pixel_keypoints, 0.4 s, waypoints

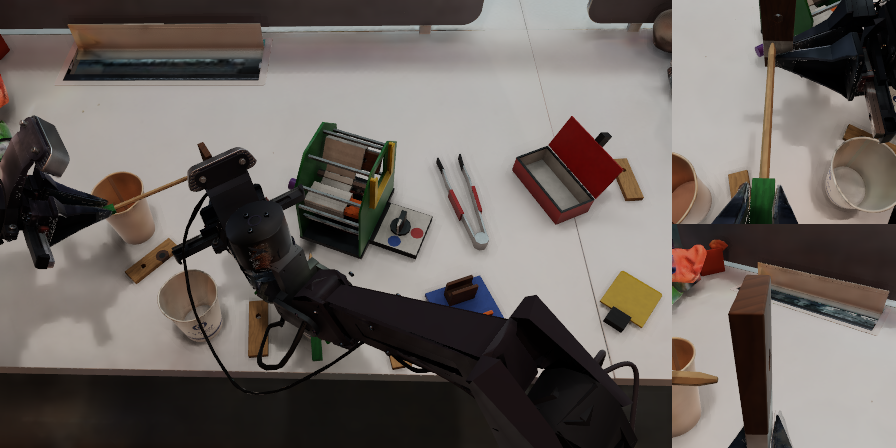R -151 -45 730, -50 -58 64, 86 -44 27, 8. L -278 -17 660, 72 -1 69, 51 69 -52, 11. Camera 711, -4 -57 -82

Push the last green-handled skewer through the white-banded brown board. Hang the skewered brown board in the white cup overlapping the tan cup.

R421531500376451500390441498 L146473494266478494261460486
